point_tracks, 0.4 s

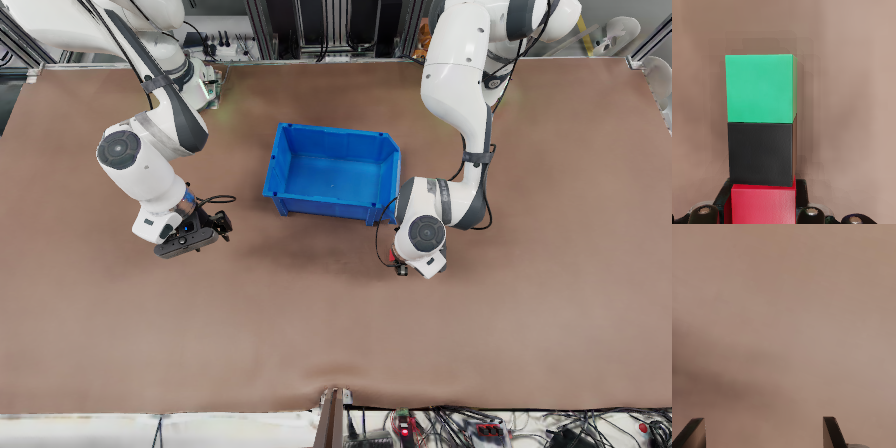R -319 48 798, 8 48 87, -93 34 -10, 70. L 183 94 934, 3 23 97, -5 97 -23, 34. Camera 939, -2 -34 -94
0: (189.1, 219.6, 0.693)
1: (229.0, 236.7, 0.802)
2: (195.0, 248.8, 0.793)
10: (404.3, 249.1, 0.818)
11: (396.8, 264.2, 0.928)
12: (396.9, 246.3, 0.941)

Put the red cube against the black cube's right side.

0: (189.1, 219.5, 0.693)
1: (229.2, 236.6, 0.803)
2: (194.9, 248.8, 0.793)
10: (404.5, 249.9, 0.820)
11: (397.1, 260.3, 0.934)
12: (397.1, 251.8, 0.940)
